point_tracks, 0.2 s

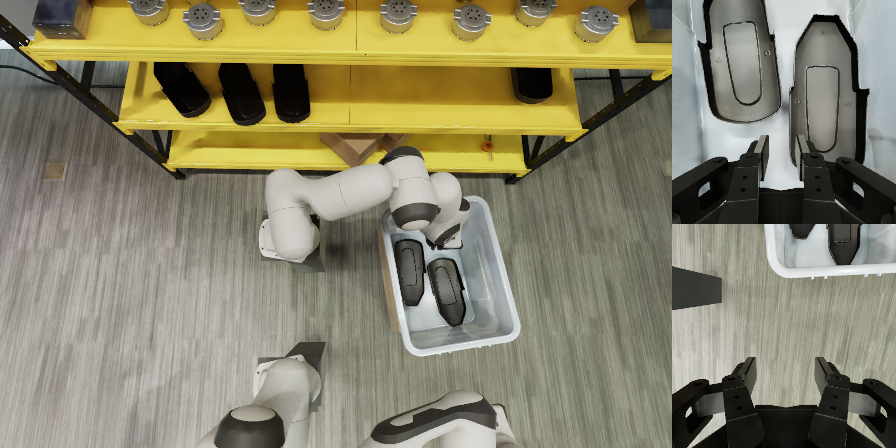R 325 506 865, -1 23 97, 99 -11 3, 50. L 428 96 1443, 2 50 86, -100 4 0, 24. Camera 1648, 0 -23 -97
0: (484.8, 443.1, 0.748)
1: (450.8, 426.0, 0.864)
2: (478.0, 422.5, 0.866)
10: (444.7, 232.9, 1.340)
11: (432.2, 246.9, 1.443)
12: (442.5, 246.5, 1.443)

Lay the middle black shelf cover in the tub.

0: (484.7, 443.1, 0.748)
1: (450.7, 426.0, 0.864)
2: (478.0, 422.5, 0.866)
10: (443.7, 222.7, 1.268)
11: (430.3, 238.1, 1.371)
12: (441.1, 237.7, 1.372)
